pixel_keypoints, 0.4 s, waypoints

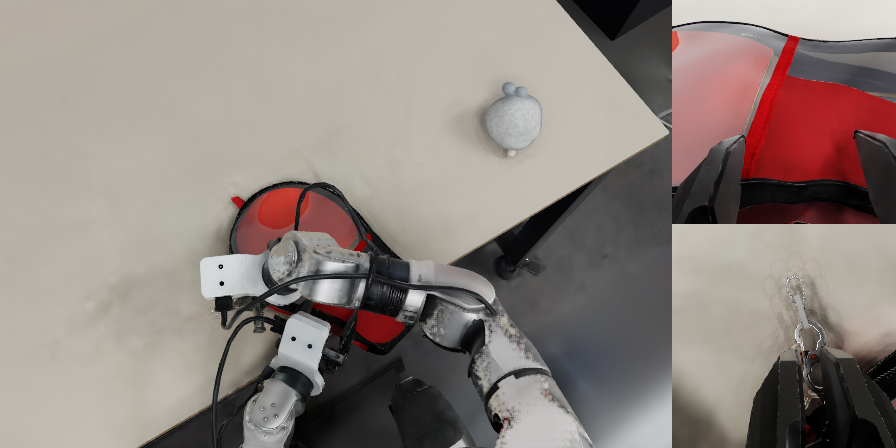R -118 103 836, -52 38 77, -12 -92 37, 8. L -1 107 822, 41 -67 62, 90 38 -19, 51. Camera 844, 0 -34 -94

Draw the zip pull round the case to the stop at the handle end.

R450567491405623492403596490 L457744507521647512476617511
